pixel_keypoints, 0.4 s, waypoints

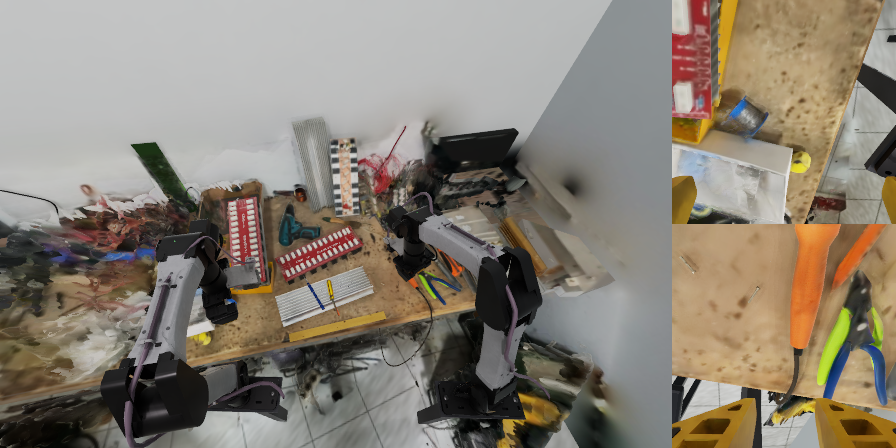R 234 150 856, 17 64 75, 83 -50 24, 29. L -282 188 722, 1 58 81, 38 75 -54, 94. Camera 866, 0 -62 -78

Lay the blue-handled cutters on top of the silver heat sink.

R610537502605575500612562501 L375578500396639500389580500
